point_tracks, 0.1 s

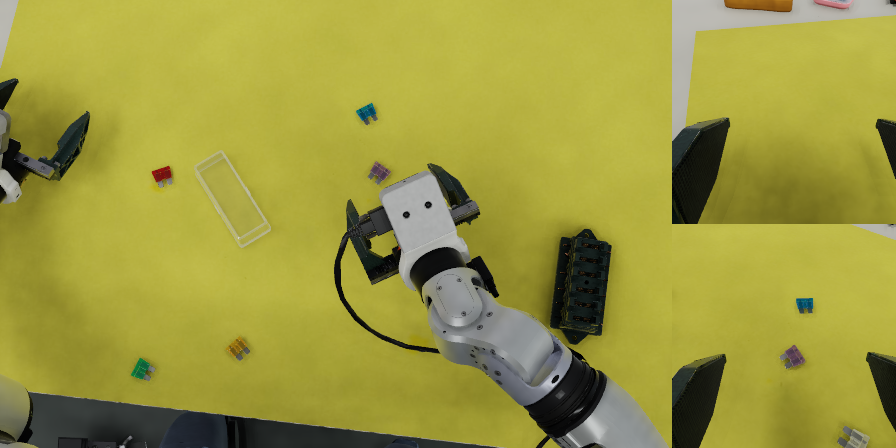R 55 -31 949, -32 -67 67, 91 -41 2, 80. L -289 -119 995, 43 -77 47, 90 41 -15, 80. Camera 992, 0 -21 -98
0: (443.2, 280.9, 0.869)
1: (346.1, 212.9, 0.948)
2: (441.6, 169.6, 0.950)
10: (-26.3, 195.9, 0.939)
11: (89.2, 124.5, 0.988)
12: (3.3, 85.1, 1.002)

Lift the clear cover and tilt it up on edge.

0: (399.0, 283.5, 0.867)
1: (302.8, 224.3, 0.950)
2: (396.1, 177.1, 0.954)
10: (-26.1, 195.9, 0.939)
11: (89.4, 124.5, 0.988)
12: (3.5, 85.1, 1.002)
